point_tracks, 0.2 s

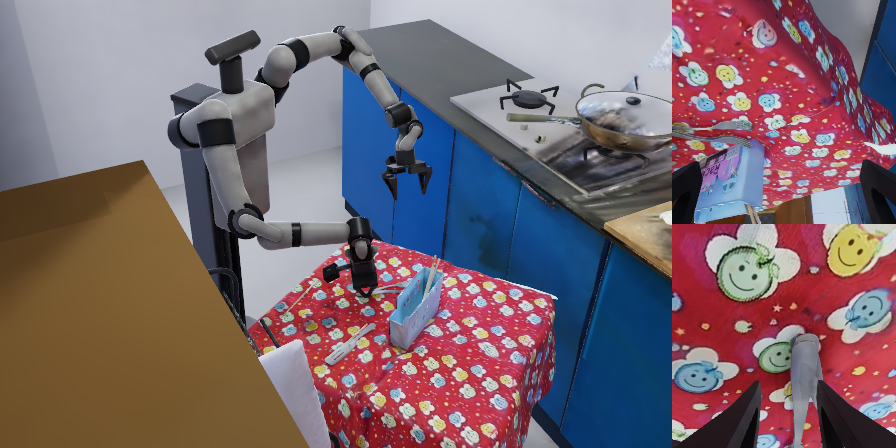R 83 183 1936, 11 71 70, -9 -69 72, 33. L 218 -90 2070, 13 96 24, 93 -20 30, 89. Camera 1278, 0 -83 -56
0: (362.2, 260.8, 1.853)
1: (366.9, 297.2, 1.917)
2: (364.6, 282.8, 1.955)
10: (404.9, 153.7, 2.041)
11: (425.9, 190.1, 2.086)
12: (392.6, 197.1, 2.054)

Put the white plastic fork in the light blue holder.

0: (362.9, 263.7, 1.866)
1: (367.8, 299.5, 1.931)
2: (365.3, 284.8, 1.969)
10: (405.0, 153.7, 2.041)
11: (425.8, 190.1, 2.086)
12: (392.7, 197.1, 2.054)
